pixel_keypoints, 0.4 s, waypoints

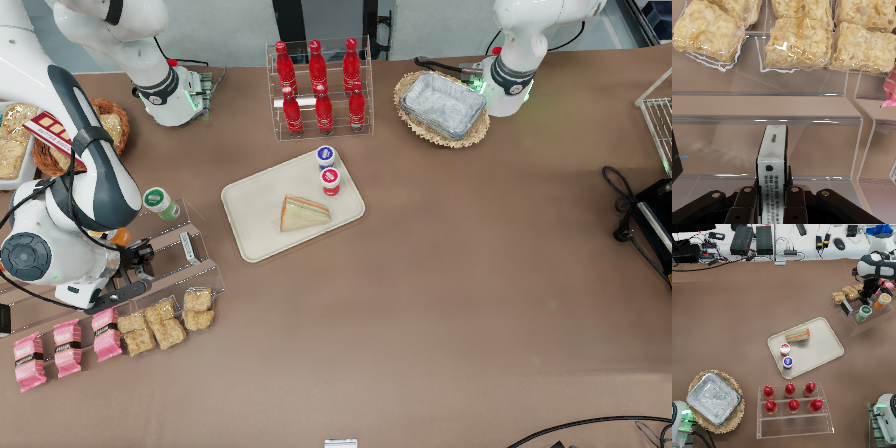R -472 94 861, -7 14 99, -90 41 -12, 18. Camera 949, -4 -38 -92

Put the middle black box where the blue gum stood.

R280557504316555504297567503
